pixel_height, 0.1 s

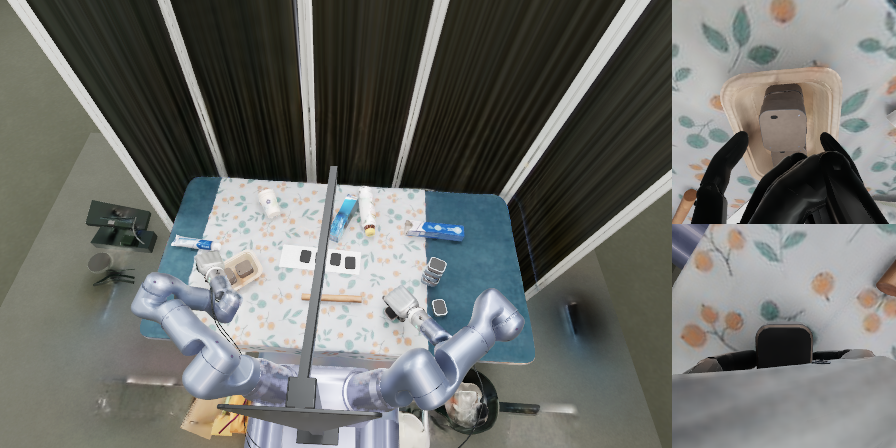R 217 1277 422, -18 98 -12, -55 0 84, 46, tips -14 90 125, -25 128 141, -30 80 93, -38 85 71, -52 85 59. L -400 1236 539, 24 96 13, -48 0 88, 60, tips 25 84 127, 41 134 138, 34 78 80, 43 82 63, 56 84 49. Camera 1329, 1 86 52, 100 -1 0

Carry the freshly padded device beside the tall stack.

R404309054501504498485t500499501i500500500 L218274093500500500506t500500500i500499500
